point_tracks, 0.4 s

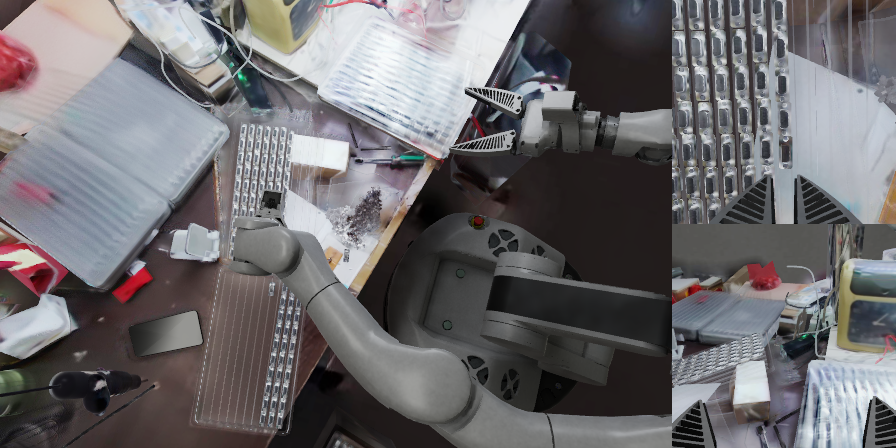R 246 -202 995, -89 -17 41, 29 -92 25, 118. L -127 36 1107, -1 2 100, 99 14 1, 15. Camera 1153, 0 -22 -97
0: (526.8, 125.5, 0.946)
1: (453.9, 151.6, 0.978)
2: (470.1, 89.5, 1.012)
10: (270.8, 241.4, 0.987)
11: (285.3, 241.6, 1.107)
12: (269.2, 239.4, 1.107)

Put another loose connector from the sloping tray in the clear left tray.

10: (273.3, 236.3, 0.997)
11: (288.0, 236.7, 1.117)
12: (271.4, 234.4, 1.117)
